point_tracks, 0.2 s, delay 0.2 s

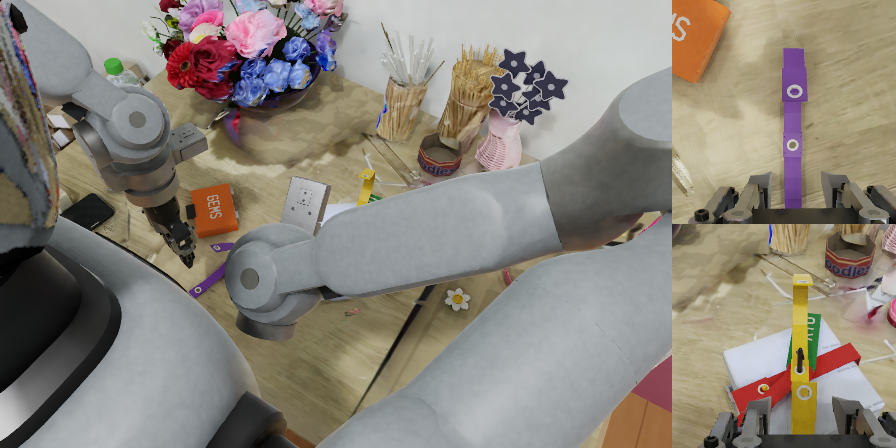R -1 16 775, 20 -10 97, 95 26 -17, 43. L -255 55 865, 0 59 81, 68 59 -44, 35. Camera 848, 0 -59 -81
0: (316.4, 246.0, 0.658)
1: (315.7, 229.0, 0.780)
2: (355.7, 240.2, 0.769)
10: (164.7, 213.1, 0.769)
11: (193.0, 267.3, 0.853)
12: (174.8, 246.7, 0.877)

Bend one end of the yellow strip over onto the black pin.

0: (322.2, 247.2, 0.686)
1: (324.5, 228.4, 0.807)
2: (357.8, 237.5, 0.798)
10: (164.5, 213.3, 0.769)
11: (192.7, 267.2, 0.853)
12: (174.7, 246.9, 0.877)
